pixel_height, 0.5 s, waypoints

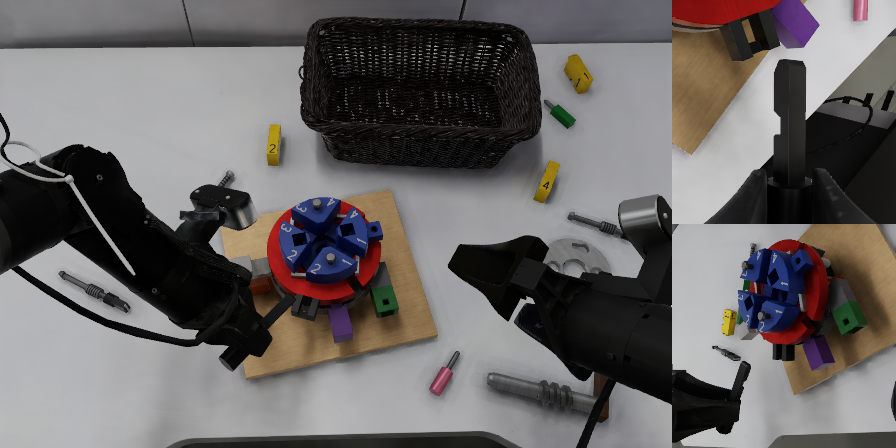R 135 466 206, -56 60 57, 65 74 -15, 99. L -74 566 204, 52 83 -18, 68 -53 -50, 18. Camera 698, 1 87 50, 100 -1 0

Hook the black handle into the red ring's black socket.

R500290232500500500501 L273327143466462498482
